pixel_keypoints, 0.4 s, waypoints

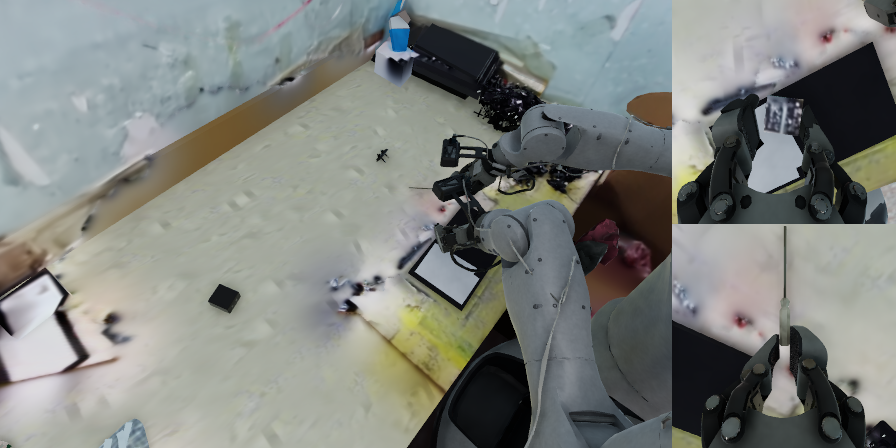R 296 -85 959, -49 41 77, 23 -79 57, 10. L 248 23 835, -23 5 97, 92 -31 23, 39. Camera 754, 0 -58 -81

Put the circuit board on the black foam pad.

R656414505618456508618448502 L656522514625521507617525518
